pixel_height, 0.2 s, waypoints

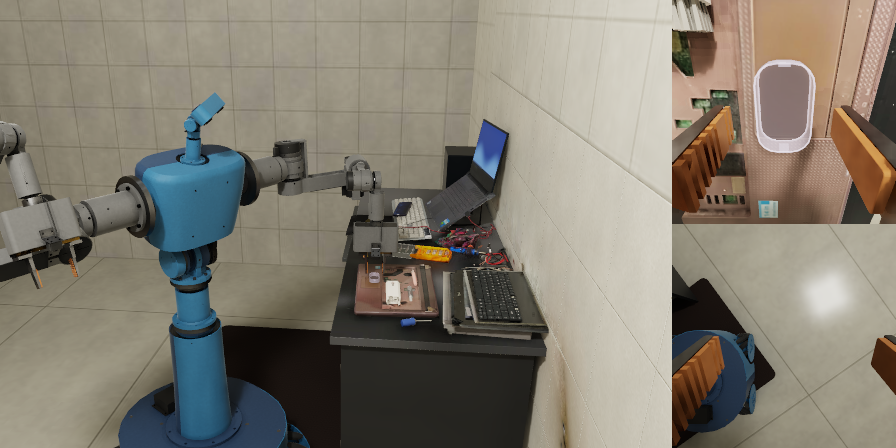R -568 513 1094, 28 93 -25, -67 0 -74, 68. L 123 775 1707, 0 100 0, -100 0 4, 45. Base. Head 36 52. Camera 834, 0 34 94, 100 0 0

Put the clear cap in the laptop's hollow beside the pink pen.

R057276321 L375272050500501500501 B500500500 E499500
